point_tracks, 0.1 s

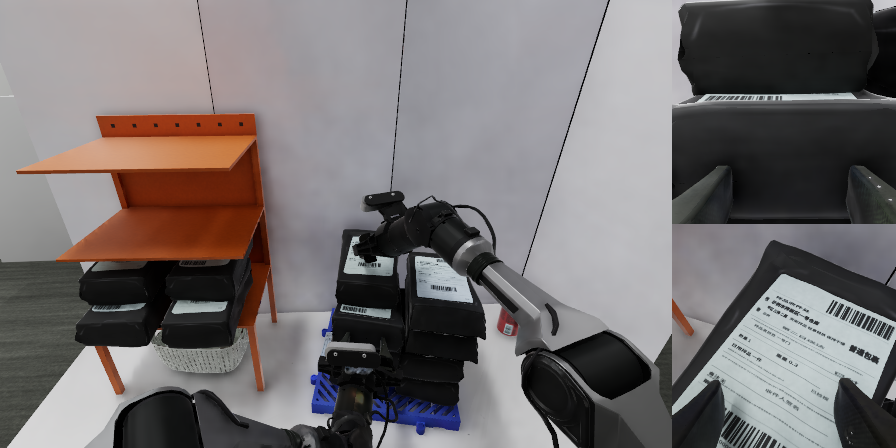R 81 50 713, -28 24 93, 93 -19 33, 55. L 55 223 651, 21 -42 89, 98 10 -18, 58. Camera 683, -1 -89 -45
0: (401.4, 236.0, 0.601)
1: (358.7, 252.0, 0.700)
2: (390.9, 244.4, 0.725)
10: (354.9, 395.9, 0.544)
11: (385.4, 344.8, 0.644)
12: (344.6, 338.0, 0.657)

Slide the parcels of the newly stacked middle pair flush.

0: (398.6, 237.2, 0.603)
1: (356.2, 253.0, 0.702)
2: (388.1, 245.3, 0.727)
10: (354.0, 394.4, 0.550)
11: (383.5, 343.8, 0.650)
12: (343.0, 337.4, 0.663)
